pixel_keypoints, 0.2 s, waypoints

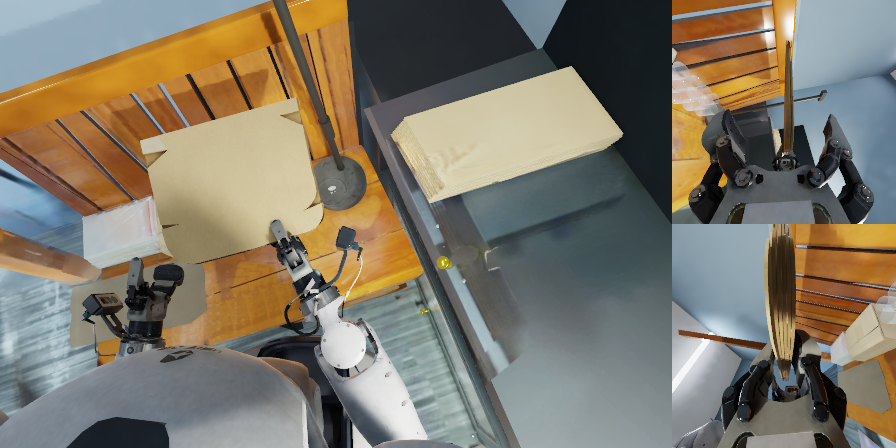R -113 3 688, -50 -85 17, 4 18 98, 16. L -347 69 696, 6 -98 17, -8 -17 -98, 111. Camera 989, -12 -35 -93

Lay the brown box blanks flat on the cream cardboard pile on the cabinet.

R481593476448507486450510464 L303662500293560515330571504
